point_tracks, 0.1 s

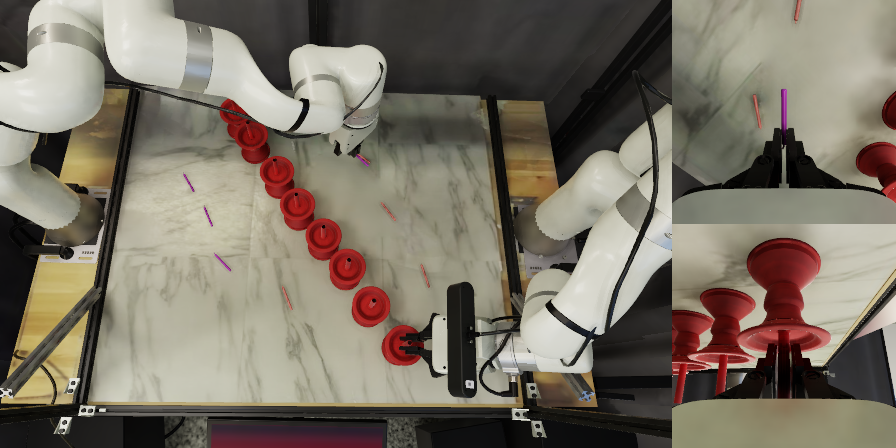R 138 229 829, -81 15 57, -8 93 -35, 11. L 36 -167 967, -2 28 96, -71 67 -21, 3. Camera 947, 3 -35 -94
0: (470.0, 345.1, 0.760)
1: (408.4, 336.0, 0.834)
2: (408.0, 352.6, 0.823)
10: (355.8, 121.8, 0.852)
11: (348.6, 152.4, 0.965)
12: (355.9, 145.7, 0.970)

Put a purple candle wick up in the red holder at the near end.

0: (470.0, 345.2, 0.760)
1: (408.4, 336.5, 0.834)
2: (408.0, 352.1, 0.824)
10: (353.6, 150.1, 0.802)
11: (350.7, 167.6, 0.921)
12: (358.5, 162.3, 0.921)
